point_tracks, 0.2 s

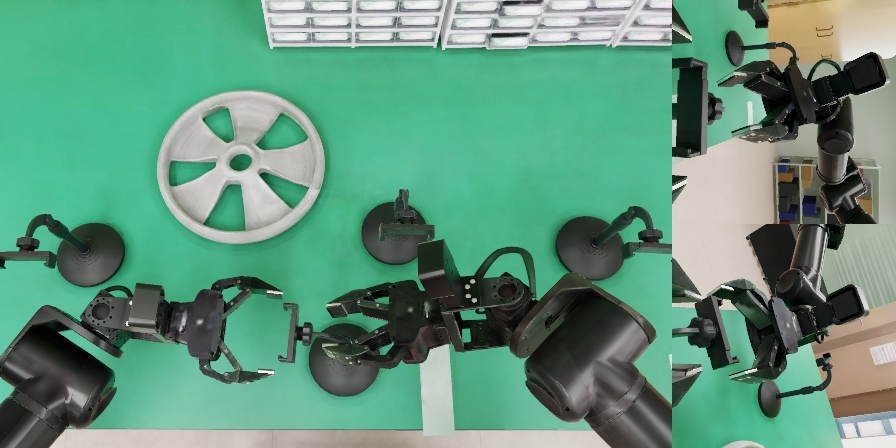R -2 132 731, -94 15 30, 8 -78 63, 48. L -69 141 748, 99 11 6, -8 94 -32, 92. Camera 947, -1 -36 -93
0: (429.7, 320.1, 0.696)
1: (332.5, 354.4, 0.710)
2: (336.8, 306.0, 0.753)
10: (187.7, 324.6, 0.740)
11: (277.1, 378.9, 0.730)
12: (287.0, 290.8, 0.766)

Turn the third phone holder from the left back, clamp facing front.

0: (456.9, 338.2, 0.681)
1: (355.7, 363.7, 0.706)
2: (362.0, 309.0, 0.738)
10: (185.9, 332.5, 0.763)
11: (274.4, 381.7, 0.756)
12: (281.3, 298.0, 0.794)
